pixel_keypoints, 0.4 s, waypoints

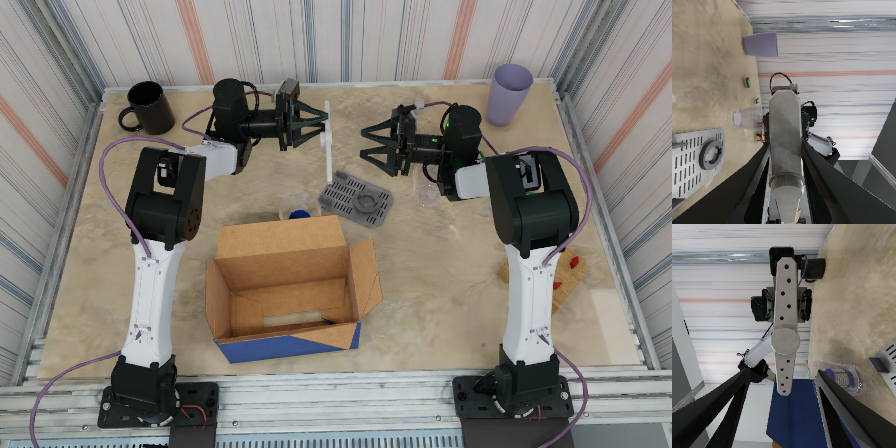R 58 -154 979, -99 -10 6, 0 50 87, 61. L -27 -202 1009, 100 -3 2, 0 -50 -86, 29. Camera 936, -1 -50 -87

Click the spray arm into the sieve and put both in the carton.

R576389507515358505514401509 L427350497486339504487356491
